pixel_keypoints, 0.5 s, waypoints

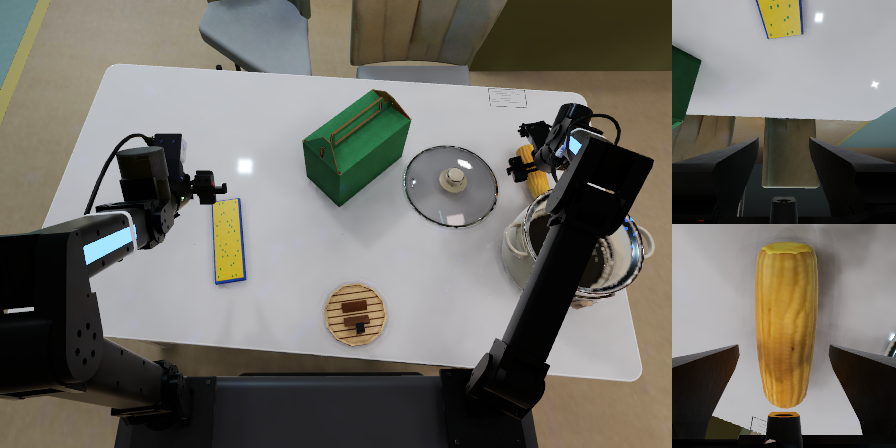R 499 -132 1001, 21 12 97, -96 22 18, 73. L -275 -84 772, 1 -35 94, -100 0 1, 49. Camera 912, 0 -40 -92

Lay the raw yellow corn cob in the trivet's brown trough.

R710406524714419522679431521 L332462500338435500377435500
